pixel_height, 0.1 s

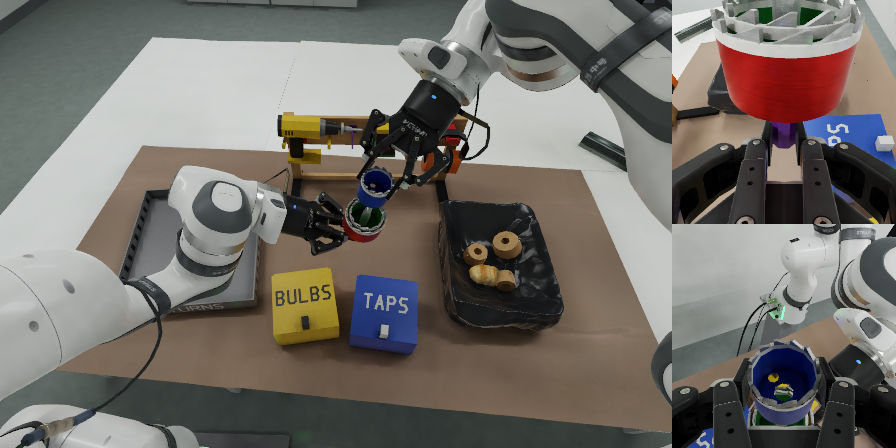R 59 402 365, -57 62 -54, -78 -21 59, 52. L 29 590 403, 88 48 4, -5 18 -98, 22. Camera 866, -1 81 58, 100 1 0

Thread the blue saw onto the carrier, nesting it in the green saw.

R378188454501499501460 L353232276500500500478
